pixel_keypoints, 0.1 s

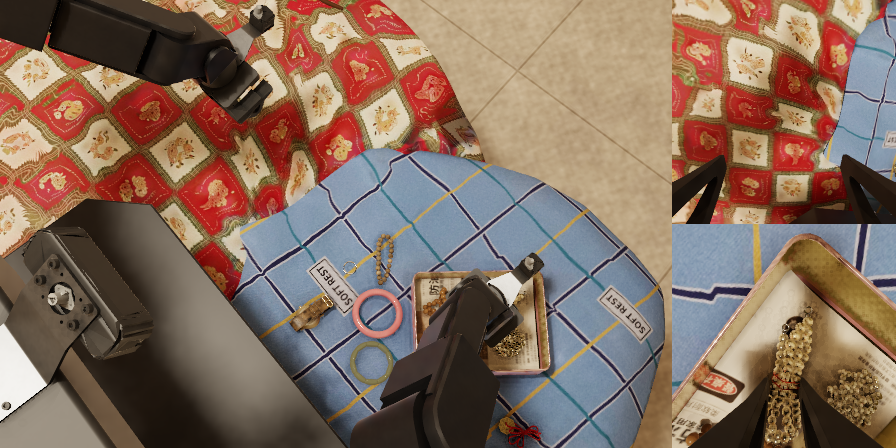R 238 131 1286, 27 11 96, 64 72 -27, 24. L -148 -193 1202, 14 18 97, 73 65 -23, 89. Camera 1285, 0 -32 -95

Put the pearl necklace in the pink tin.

R649619497643599499669642496 L375255500426338500372266500
